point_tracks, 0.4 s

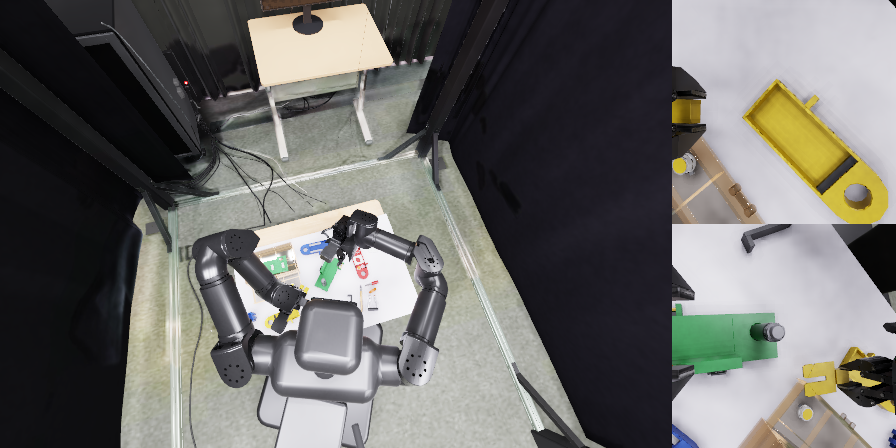R -12 160 1170, -20 70 68, -87 -44 20, 47. L -164 325 1163, 2 29 96, -91 -39 13, 19. Camera 1294, 2 -38 -92
0: (339.1, 242.5, 1.088)
1: (340.0, 264.1, 1.163)
2: (326.6, 256.8, 1.176)
10: (293.6, 298.1, 1.048)
11: (294.2, 296.8, 1.165)
12: (302.2, 300.7, 1.160)

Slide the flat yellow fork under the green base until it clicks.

0: (336.0, 250.1, 1.100)
1: (336.0, 273.4, 1.163)
2: (322.3, 266.5, 1.175)
10: (293.6, 298.2, 1.048)
11: (296.2, 297.8, 1.164)
12: (300.3, 299.8, 1.161)
